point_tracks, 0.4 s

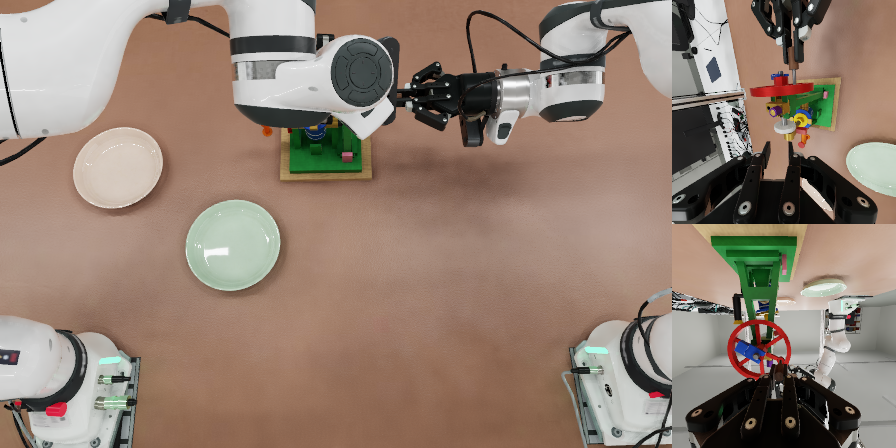R 110 -228 912, -100 4 -1, 4 94 -33, 16. L -31 -243 861, -16 -24 96, -3 97 23, 32. Camera 1039, -2 -33 -94
0: (462.9, 95.1, 0.913)
1: (395.9, 89.5, 0.918)
2: (397.6, 106.6, 0.906)
10: (328.2, 79.2, 0.746)
11: (317.4, 97.5, 0.867)
12: (318.0, 66.1, 0.855)

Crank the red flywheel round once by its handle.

0: (465.2, 80.9, 0.897)
1: (397.4, 77.4, 0.902)
2: (398.0, 87.0, 0.895)
10: (328.2, 79.2, 0.746)
11: (317.3, 97.5, 0.867)
12: (318.0, 66.1, 0.855)
